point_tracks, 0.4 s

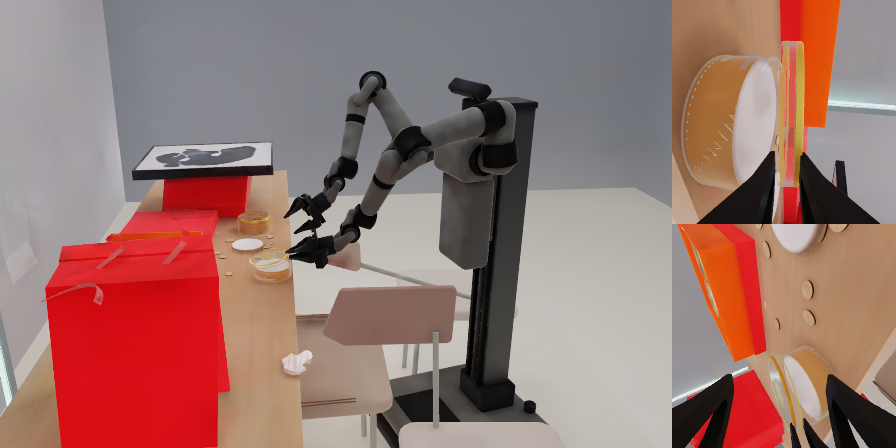R -138 -1 2052, -79 58 -21, 50 80 34, 58. L -135 89 1912, -98 22 1, -21 -91 -35, 15. Camera 804, 0 -94 -34
0: (322.4, 202.0, 2.077)
1: (285.7, 213.8, 2.039)
2: (298.6, 233.6, 2.065)
10: (329.7, 245.4, 1.910)
11: (288.5, 249.0, 1.906)
12: (291.2, 259.6, 1.918)

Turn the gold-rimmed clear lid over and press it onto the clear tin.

0: (322.4, 201.9, 2.077)
1: (285.6, 213.6, 2.038)
2: (298.8, 233.8, 2.066)
10: (333.5, 246.2, 1.916)
11: (292.5, 250.0, 1.914)
12: (294.8, 258.9, 1.925)
